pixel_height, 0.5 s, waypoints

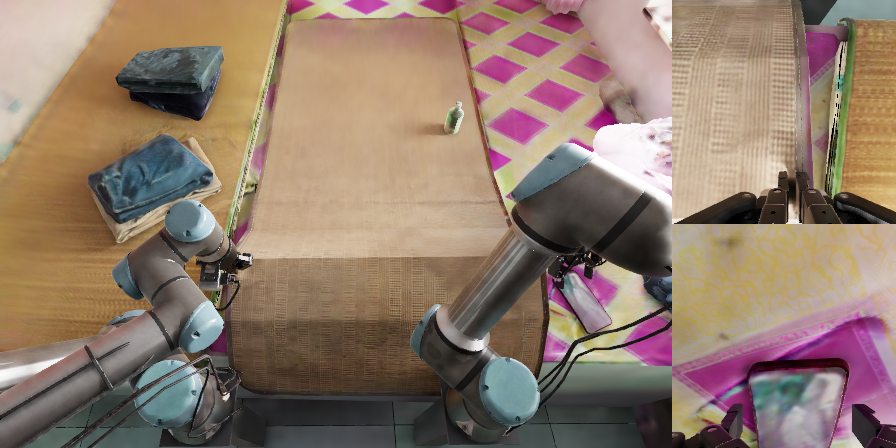R 650 1026 458, 18 83 -54, 95 0 31, 88. L -266 878 434, 0 98 18, -100 -1 2, 9. Camera 1053, -1 84 54, 100 1 0

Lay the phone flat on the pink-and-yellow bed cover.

R601260165500500500500 L233269176500500500491
